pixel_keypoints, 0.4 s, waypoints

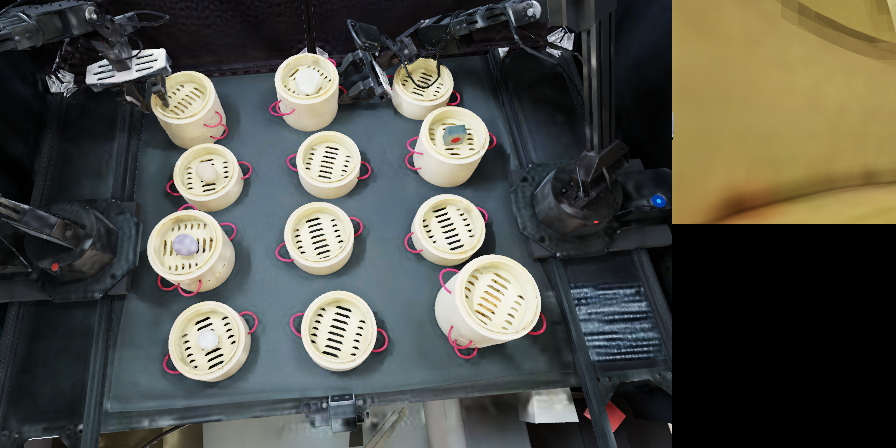R 7 -300 923, -83 39 39, 26 90 -35, 41. L -368 -243 841, 13 35 93, -98 21 6, 32. Camera 778, -2 -37 -93

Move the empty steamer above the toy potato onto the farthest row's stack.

R550257499503296491505306507 L286259501316325499326321502
